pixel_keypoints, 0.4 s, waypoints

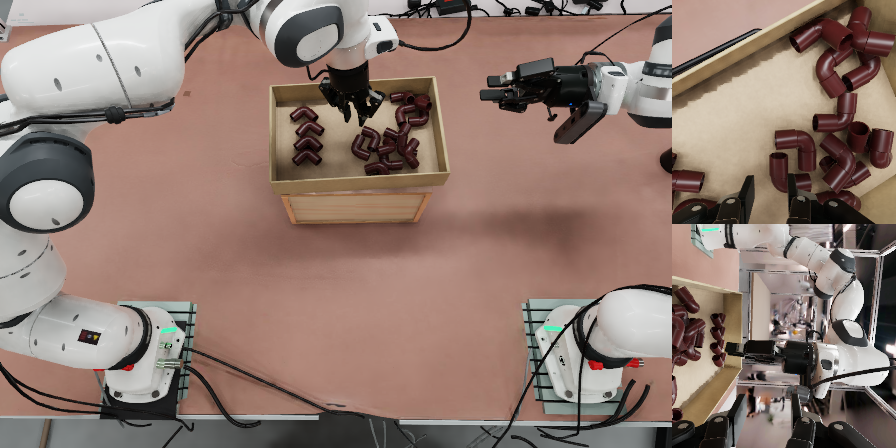R 291 -257 761, -100 1 3, -3 -28 -96, 41. L 41 -228 865, 13 41 90, 89 35 -29, 31. Camera 1047, -2 -32 -95

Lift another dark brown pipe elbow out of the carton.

R717295494647313497659280491 L513282501531350499507339502
